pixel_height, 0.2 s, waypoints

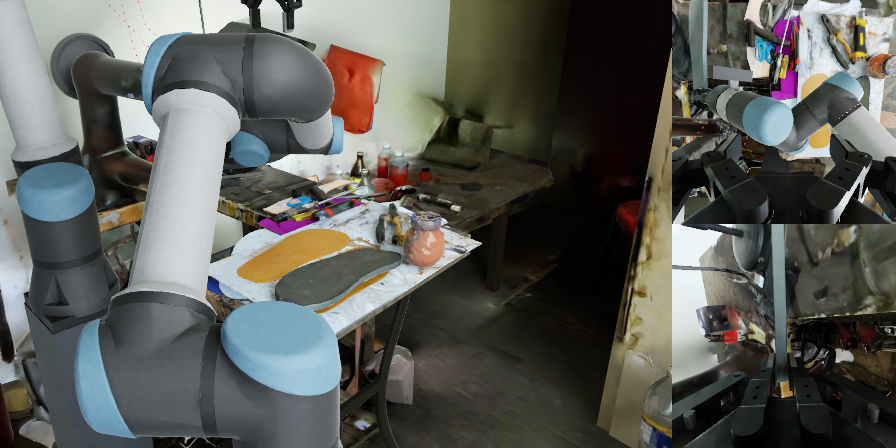R -284 465 1467, -47 69 56, 44 73 -53, 11. L -125 157 1304, 0 100 0, 74 0 -67, 85. Camera 596, 0 40 92, 100 0 0

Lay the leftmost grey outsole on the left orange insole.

R216152136501500500489 L272027439
